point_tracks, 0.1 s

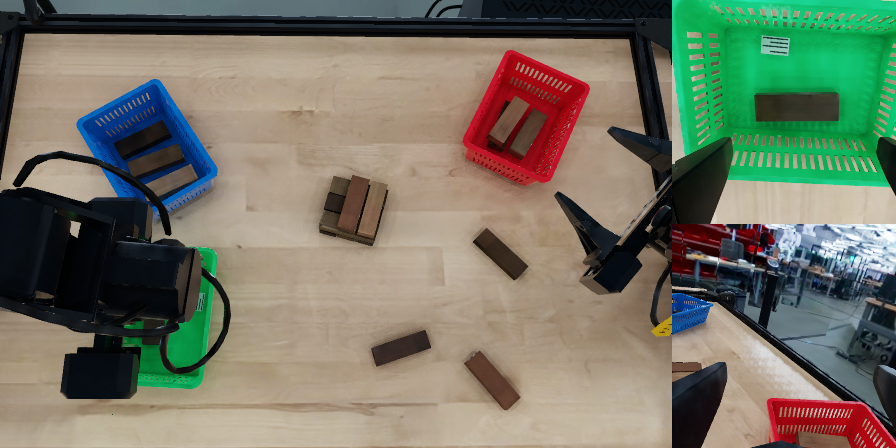R 256 -55 581, -75 -62 21, 64 -77 1, 80. L -215 87 615, -1 29 96, 0 96 -29, 79. Camera 708, 3 -29 -96
0: (698.2, 244.4, 0.556)
1: (560.4, 206.9, 0.581)
2: (623.8, 130.3, 0.582)
10: (86.9, 285.7, 0.500)
11: (127.7, 354.5, 0.601)
12: (136.9, 261.2, 0.629)

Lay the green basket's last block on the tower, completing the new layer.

0: (698.2, 244.3, 0.556)
1: (560.5, 206.6, 0.581)
2: (624.0, 130.1, 0.582)
10: (96.8, 287.4, 0.512)
11: (132.0, 355.1, 0.613)
12: (140.3, 262.6, 0.641)
